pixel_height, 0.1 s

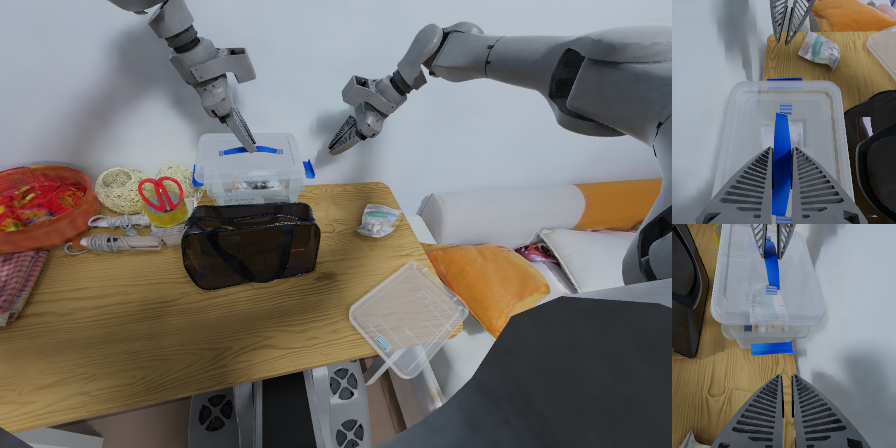R 51 427 687, -51 85 14, -15 -25 96, 11. L -167 403 624, 37 92 15, 27 5 -96, 23. Base. Head -15 49. Camera 633, 10 73 67, 99 -14 0

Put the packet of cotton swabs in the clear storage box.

R333149206500500500491 L253147219500500500496 E500499
